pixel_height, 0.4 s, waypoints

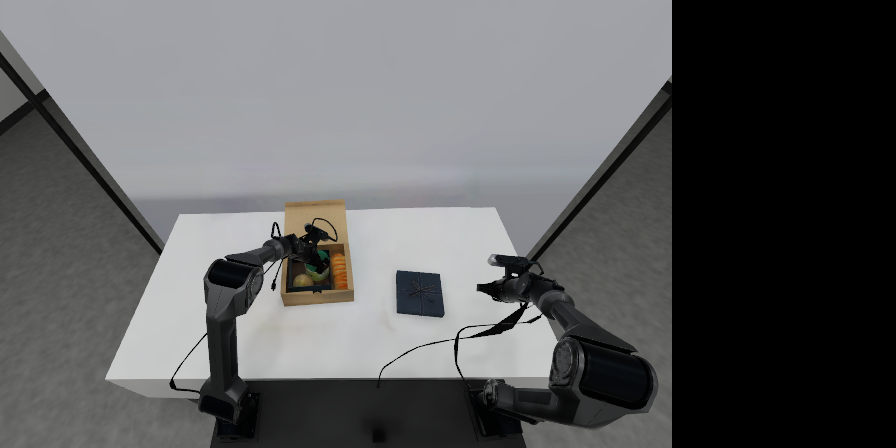R 437 794 404, 8 90 42, -98 1 17, 7. L -89 866 580, 30 87 40, -72 -7 69, 90. Camera 966, -2 76 64, 100 3 0

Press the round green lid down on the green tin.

R496292172 L317258099500500500501
